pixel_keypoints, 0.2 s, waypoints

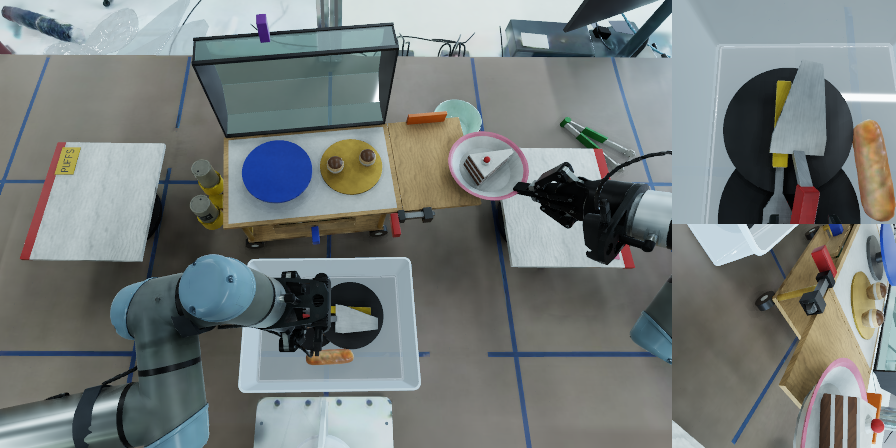R 341 -63 667, -56 -25 79, -45 -70 -55, 4. L -59 175 707, 28 33 90, 1 94 -35, 36. Camera 811, 0 -35 -94

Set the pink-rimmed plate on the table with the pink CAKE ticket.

R785486495711464497710453502 L444624500470656501470616499
